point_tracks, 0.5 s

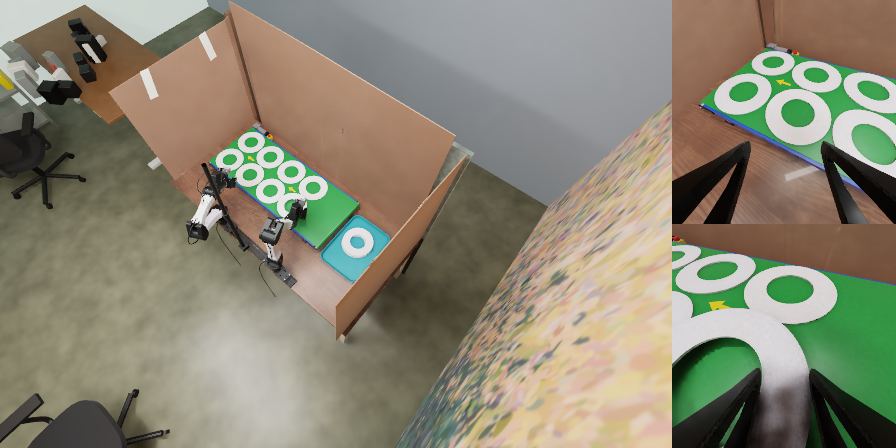R -222 -106 2198, 24 -43 87, 96 27 -13, 49. L -685 -302 2161, 22 -48 85, 97 23 -12, 72. Camera 2001, 0 -45 -89
0: (296.2, 215.4, 2.093)
1: (297.5, 206.7, 2.202)
2: (307.3, 209.4, 2.193)
10: (221.2, 184.5, 2.059)
11: (237.2, 179.0, 2.155)
12: (224.1, 176.0, 2.166)

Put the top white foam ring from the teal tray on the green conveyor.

0: (296.4, 216.5, 2.107)
1: (298.0, 208.3, 2.217)
2: (307.1, 210.9, 2.208)
10: (221.2, 184.5, 2.059)
11: (237.2, 179.1, 2.155)
12: (224.0, 176.1, 2.166)
